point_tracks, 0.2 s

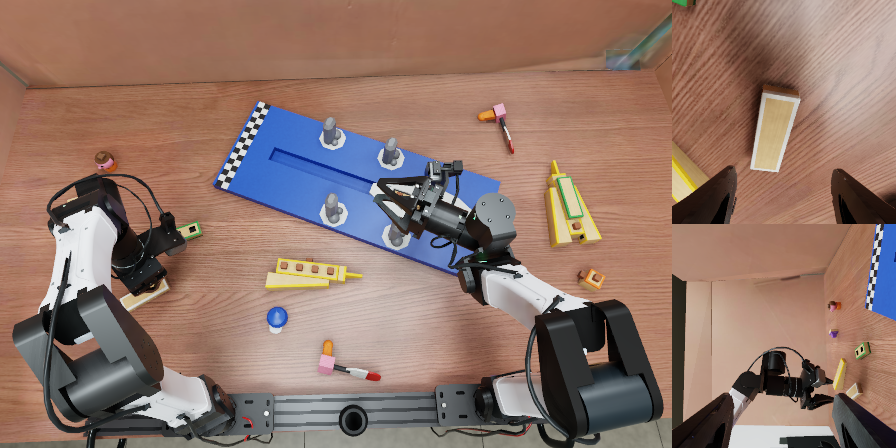R 80 -54 748, -90 -41 18, 2 37 93, 57. L -365 101 839, -9 48 87, 68 67 -30, 56. Camera 909, 0 -36 -93
0: (449.6, 221.1, 0.726)
1: (385.0, 182.1, 0.712)
2: (381.3, 202.0, 0.783)
10: (124.1, 250.4, 0.734)
11: (156.2, 291.2, 0.828)
12: (134.2, 263.4, 0.851)

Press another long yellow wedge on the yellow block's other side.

0: (449.6, 221.2, 0.726)
1: (385.1, 182.0, 0.711)
2: (381.3, 202.0, 0.784)
10: (96.5, 249.3, 0.733)
11: (131.3, 291.2, 0.826)
12: (107.1, 265.5, 0.846)
